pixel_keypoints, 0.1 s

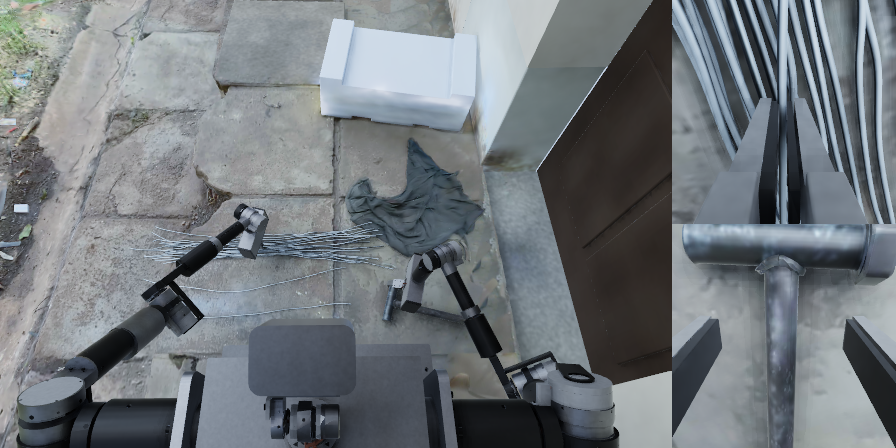R 219 226 1343, -7 45 89, 23 -86 45, 46. L -270 78 1532, 4 39 92, 24 -90 37, 2. Camera 1412, -2 -47 -88

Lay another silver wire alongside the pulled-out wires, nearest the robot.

R578588502567624500571591504 L417509483425526483424531486
